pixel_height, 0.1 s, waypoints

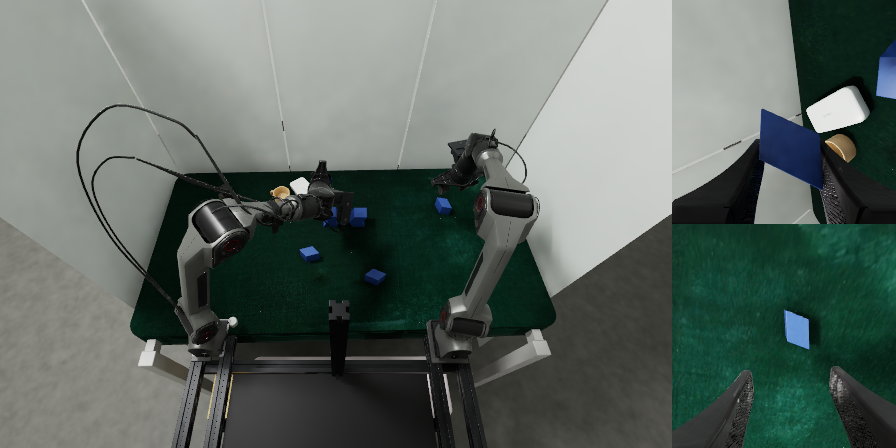R 358 796 667, -1 98 21, 97 -3 22, 60. L -46 752 649, -4 56 83, -14 82 -56, 38. Camera 941, 0 83 56, 100 0 0

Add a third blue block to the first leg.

R452191117506497505501 L332189179502531526489
